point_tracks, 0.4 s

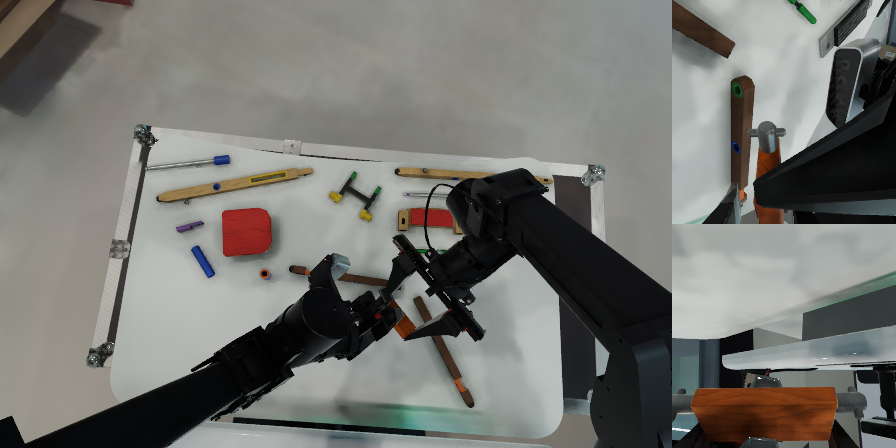R 86 131 632, -65 64 41, 61 76 -21, 57. L 77 136 642, 76 -3 65, 52 -58 -63, 25. Camera 759, 0 -22 -98
0: (462.7, 266.2, 0.583)
1: (379.9, 295.6, 0.641)
2: (414.8, 339.7, 0.624)
10: (325.1, 336.1, 0.563)
11: (399.7, 312.4, 0.628)
12: (380.9, 326.6, 0.656)

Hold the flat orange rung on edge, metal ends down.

0: (462.8, 266.3, 0.583)
1: (389.1, 307.1, 0.636)
2: (405.5, 327.8, 0.629)
10: (326.6, 335.2, 0.562)
11: (396.3, 315.5, 0.634)
12: (388.0, 321.8, 0.646)
